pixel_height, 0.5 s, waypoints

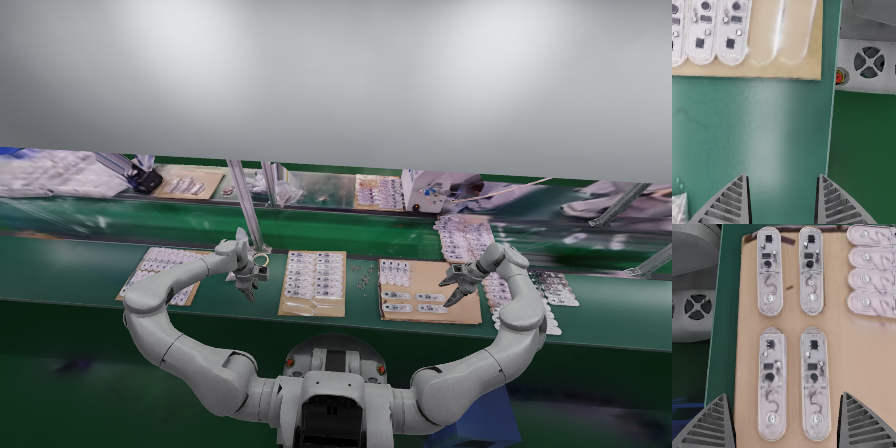R 491 1113 558, -30 95 1, 4 0 100, 87. L -345 1136 570, 0 100 0, -2 0 -100, 53. Camera 1255, 1 76 65, 100 -2 0

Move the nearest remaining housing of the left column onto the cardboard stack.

R444295144500500500502 L254293120500500500501
